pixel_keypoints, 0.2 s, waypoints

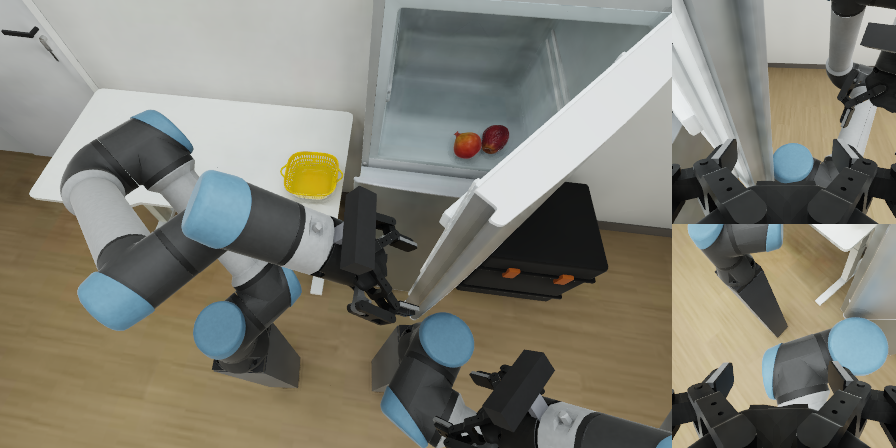R 183 262 511, -39 19 90, 74 -52 43, 85. L 106 75 485, 82 32 47, -8 88 -46, 85. Camera 1116, -1 -47 -88

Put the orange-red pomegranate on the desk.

R694803500 L511538520577625529574521521
